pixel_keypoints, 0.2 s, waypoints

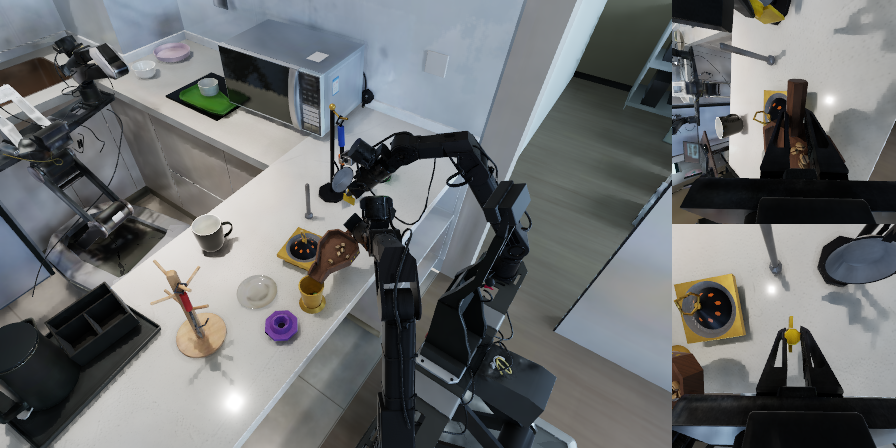R 44 -95 1229, -49 34 81, 60 -54 59, 15. L 48 15 1139, -31 -10 95, 65 70 29, 18. Camera 996, 1 -69 -73

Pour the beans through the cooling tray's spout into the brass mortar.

R536428500512455504517451496 L531516482518506482513499486
